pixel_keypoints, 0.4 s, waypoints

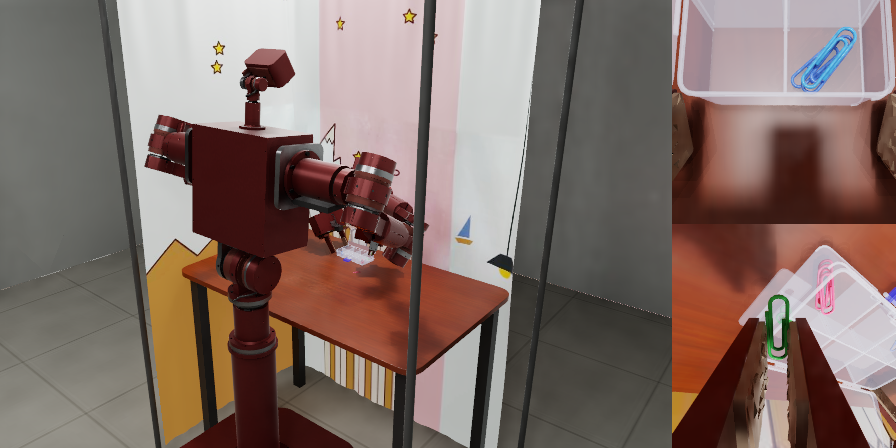R 126 94 2091, -13 66 74, -98 -21 2, 6. L 13 85 2214, 39 92 -4, -71 27 -65, 64. Camera 861, 0 -94 -34

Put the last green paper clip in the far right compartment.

R543507512535535515531535513 L491490500496538502510530498
